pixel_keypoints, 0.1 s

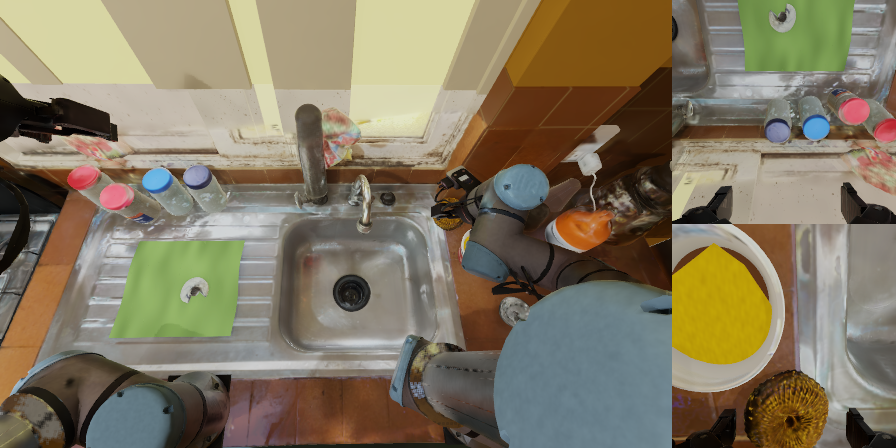R 316 -20 780, 4 13 99, -100 -5 5, 88. L -360 -128 418, -1 -7 100, -100 1 -1, 88. Camera 754, 1 -44 -90

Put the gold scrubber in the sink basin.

R639477498640490500599490497 L150324500209366500288366500
